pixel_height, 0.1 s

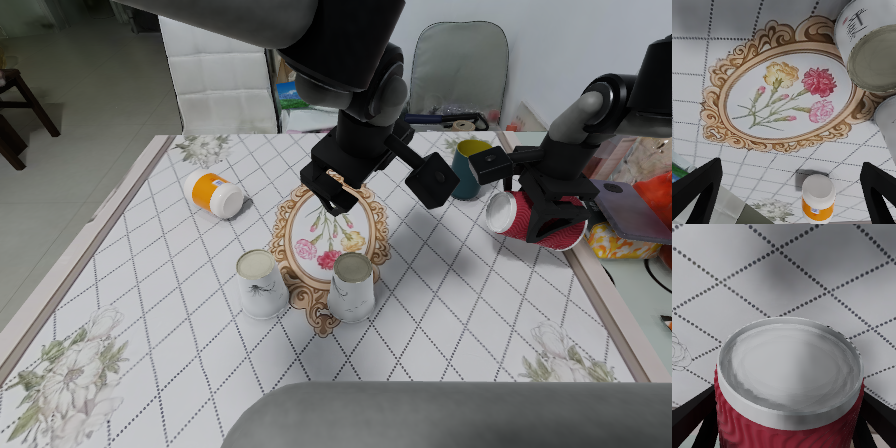R 276 347 350, -7 100 -2, -5 2 100, 74. L 23 277 339, -6 96 28, -61 19 -77, 89. Base. Camera 452, 0 72 70, 100 0 0

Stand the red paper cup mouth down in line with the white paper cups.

R520217115499500515498 L354186175500500500501 B500500500
